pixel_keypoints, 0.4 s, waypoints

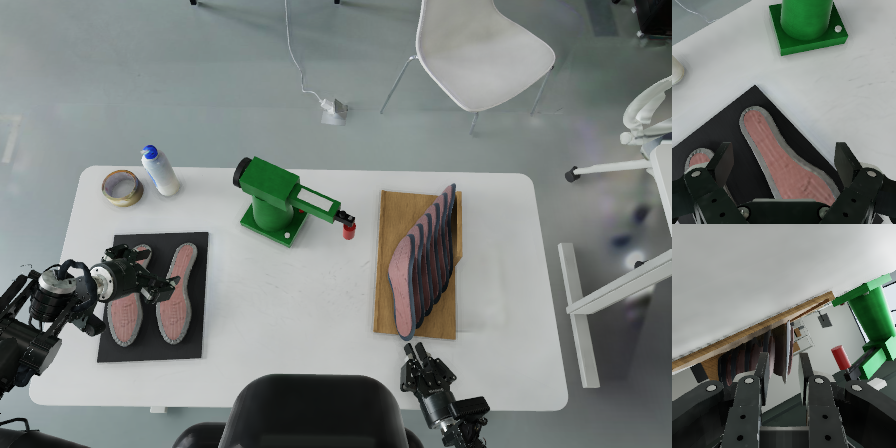R 174 278 1118, -29 -74 61, -88 -4 -47, 27. L -365 90 1065, 37 -11 92, 77 59 -24, 87. Camera 1179, 2 -40 -92

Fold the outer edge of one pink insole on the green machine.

R593744517579669514564671518 L286581500347587500312541500
